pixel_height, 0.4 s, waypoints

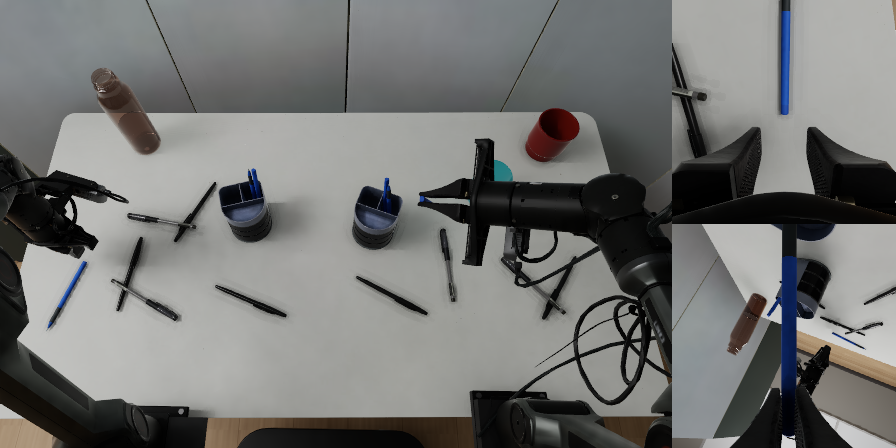R 133 578 286, -77 55 32, -10 40 -91, 6. L -488 788 294, -6 99 -9, -96 -3 29, 33. Camera 863, 0 92 40, 100 0 0

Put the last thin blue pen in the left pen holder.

R405194292473511521494 L075262031492500498501
